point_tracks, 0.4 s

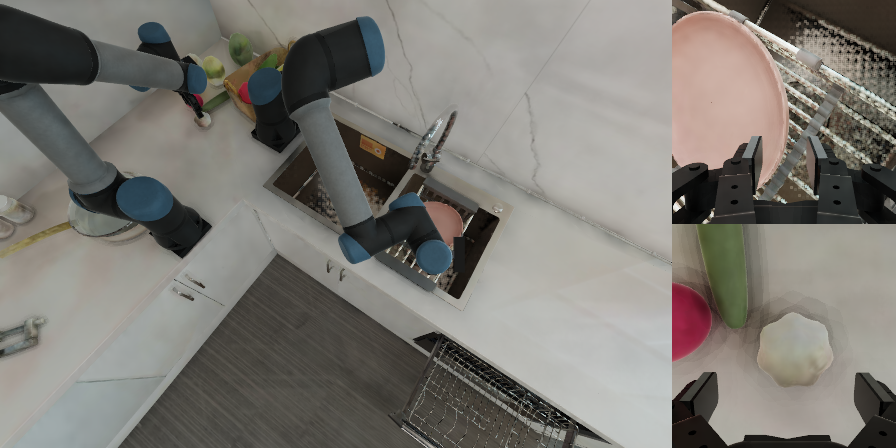R -526 -427 1147, 0 42 91, 65 69 -31, 85. L 295 82 954, 28 3 96, -1 100 -2, 30. Camera 947, 0 -41 -91
0: (179.4, 82.0, 1.038)
1: (187.2, 100.9, 1.164)
2: (201.5, 117.2, 1.131)
10: (432.4, 253.0, 0.839)
11: (431.4, 258.6, 0.954)
12: (431.5, 242.4, 0.955)

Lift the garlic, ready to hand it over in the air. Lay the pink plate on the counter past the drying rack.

0: (186.6, 88.7, 1.064)
1: (193.4, 106.6, 1.190)
2: (207.6, 122.5, 1.157)
10: (434.5, 252.6, 0.873)
11: (433.4, 258.0, 0.988)
12: (433.4, 242.4, 0.989)
